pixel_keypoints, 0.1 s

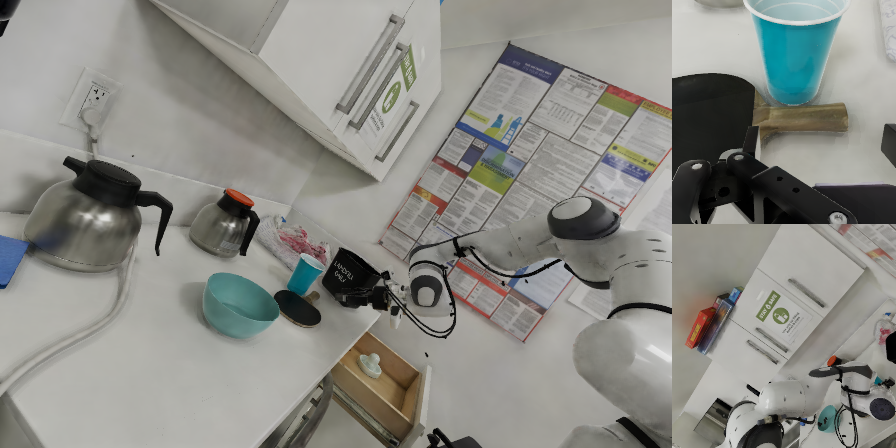R 6 224 1046, -97 -5 22, 22 2 98, 87. Camera 384, 53 -84 -12

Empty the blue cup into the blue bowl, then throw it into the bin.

R533605508493598517500590506
